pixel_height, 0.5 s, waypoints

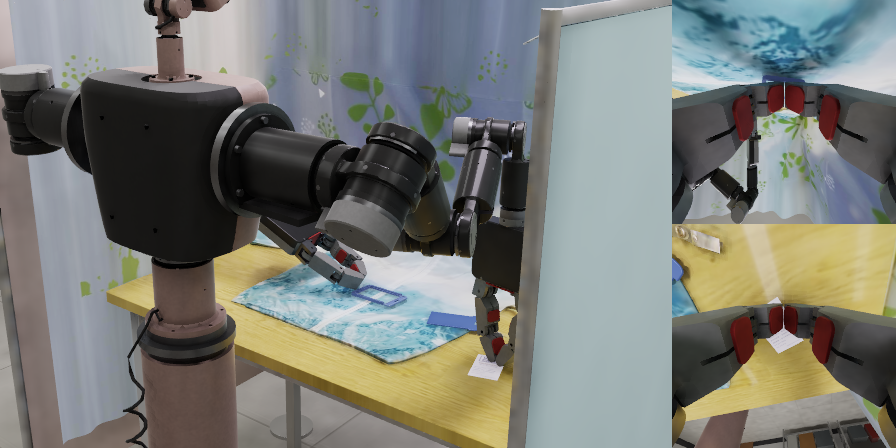R 305 744 1377, -2 100 -7, 58 -5 -82, 10. L 59 725 1703, 76 50 -41, 47 0 88, 3. Camera 752, 0 33 95, 100 0 0

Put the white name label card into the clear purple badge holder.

R501363004500500500499 L363282028500500500499
